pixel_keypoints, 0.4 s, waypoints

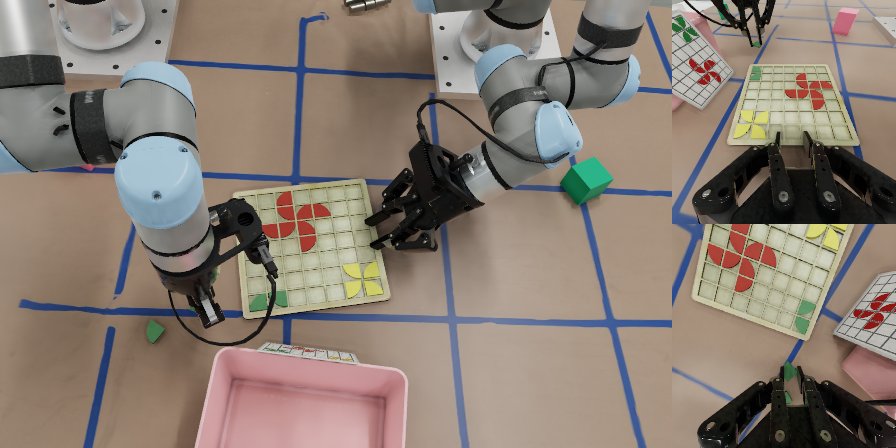R -185 111 817, -7 50 86, 49 77 -40, 23. L 62 13 919, -74 43 52, -16 -86 48, 39. Camera 817, 7 -50 -87

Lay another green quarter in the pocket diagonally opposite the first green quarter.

R384548527393594519391613529 L603461500536490499543535501
